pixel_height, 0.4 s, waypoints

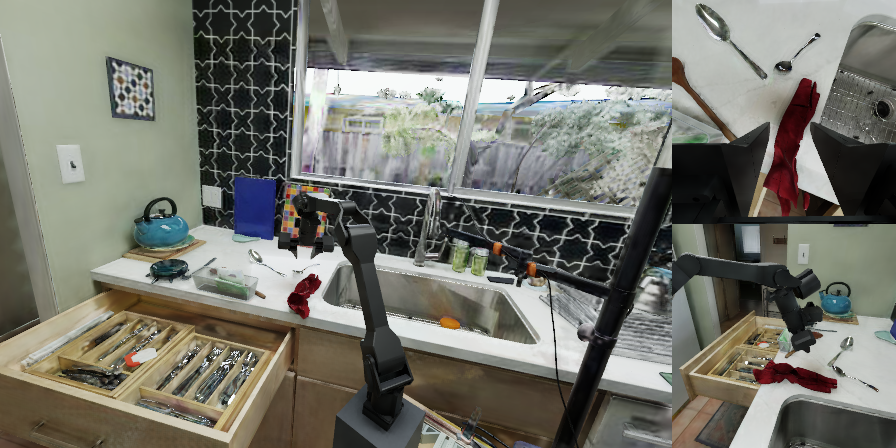R -78 411 964, -10 90 42, 99 4 14, 46. Camera 554, 2 28 96, 100 -9 0

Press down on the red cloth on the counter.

R301258097529505500513
